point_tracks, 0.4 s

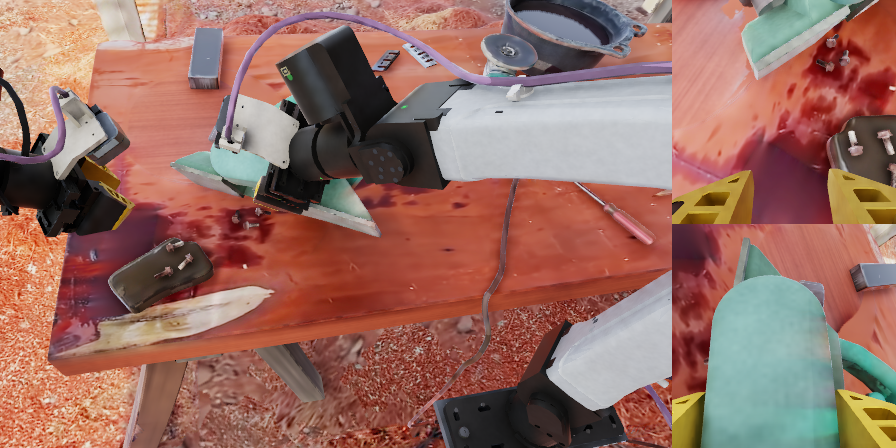R -78 -77 572, -59 -3 81, 24 -96 13, 63. L -266 -36 575, 52 9 85, 59 68 -43, 36. Camera 557, 9 -59 -80
0: (328.8, 151.4, 0.475)
1: (262.9, 192.8, 0.567)
2: (280.7, 128.4, 0.578)
10: (8.0, 177.4, 0.473)
11: (126.6, 210.2, 0.563)
12: (108.4, 179.7, 0.587)

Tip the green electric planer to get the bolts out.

0: (336.9, 157.7, 0.479)
1: (278.5, 180.4, 0.577)
2: (288.4, 148.0, 0.582)
10: (8.0, 177.4, 0.473)
11: (126.4, 209.9, 0.563)
12: (108.6, 179.9, 0.587)
